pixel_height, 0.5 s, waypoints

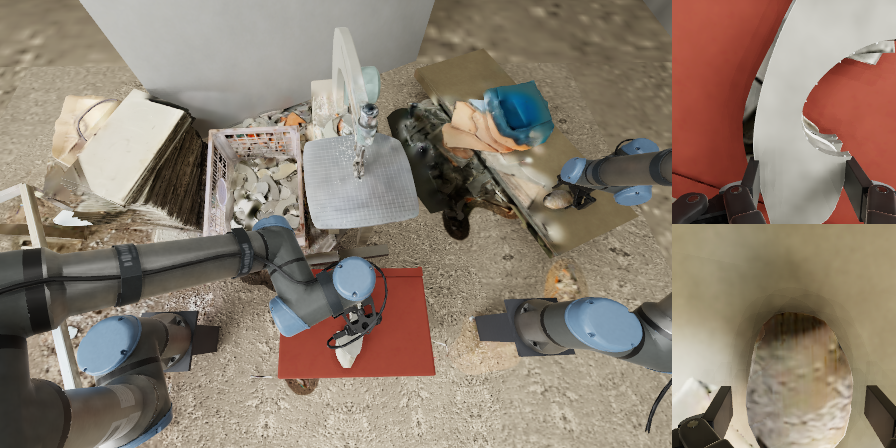R 911 942 505, 0 100 0, 24 0 -97, 88. L 42 781 95, 0 100 0, -92 0 -38, 57. Camera 1144, 2 93 38, 100 -2 0

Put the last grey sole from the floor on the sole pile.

R557200187499500500496 L345299353500500500467
